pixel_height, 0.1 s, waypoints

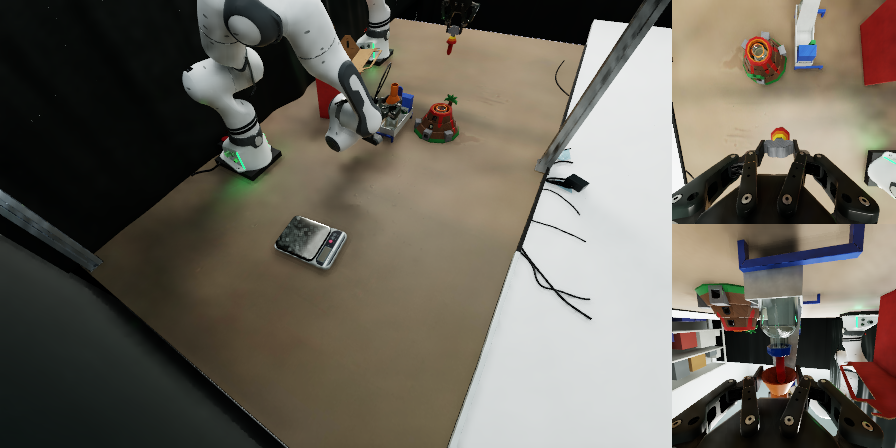R 192 608 1059, 68 0 74, -74 -1 68, 57. L 452 473 1322, 0 100 0, -84 0 54, 49. Camera 771, -5 80 60, 100 6 0

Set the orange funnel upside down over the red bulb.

R394106139500498499460 L454030298500500500460
